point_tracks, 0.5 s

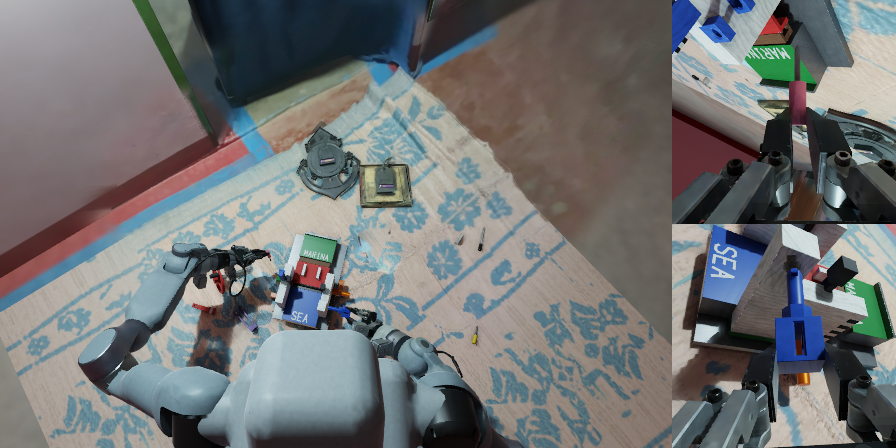R 37 282 1384, -60 -26 75, 20 -96 -17, 28. L -236 98 1458, 74 -6 66, -61 -47 64, 10. Camera 1555, 0 -35 -94
0: (372.6, 328.9, 1.294)
1: (346.1, 319.3, 1.388)
2: (349.1, 305.4, 1.380)
10: (233.8, 257.3, 1.378)
11: (263.7, 250.9, 1.468)
12: (268.2, 255.5, 1.449)

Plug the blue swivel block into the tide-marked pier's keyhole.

0: (372.7, 329.0, 1.294)
1: (347.0, 315.3, 1.386)
2: (348.3, 309.5, 1.383)
10: (241.6, 258.9, 1.405)
11: (273.3, 259.5, 1.483)
12: (275.0, 263.7, 1.470)
